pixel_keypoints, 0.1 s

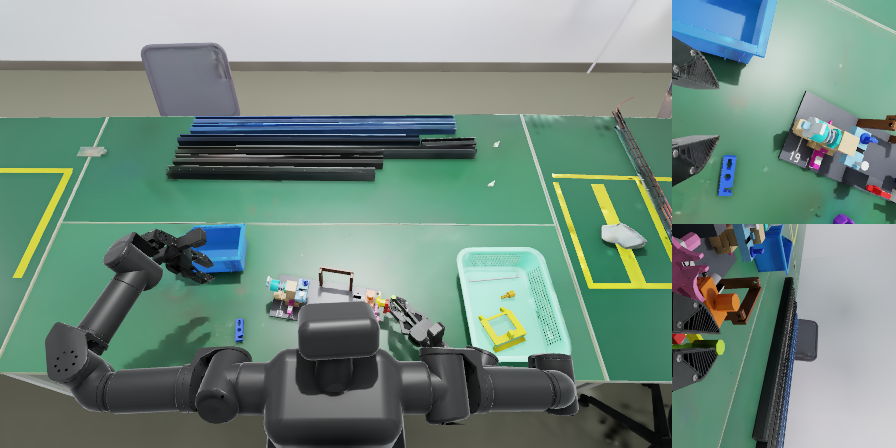R 191 248 1303, -58 -62 53, 81 -50 30, 13. L -399 151 1270, 41 41 81, 24 81 -53, 44. Camera 1384, -1 -54 -84

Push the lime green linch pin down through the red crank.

R584656503556617505561612502 L347552500375587498374556502
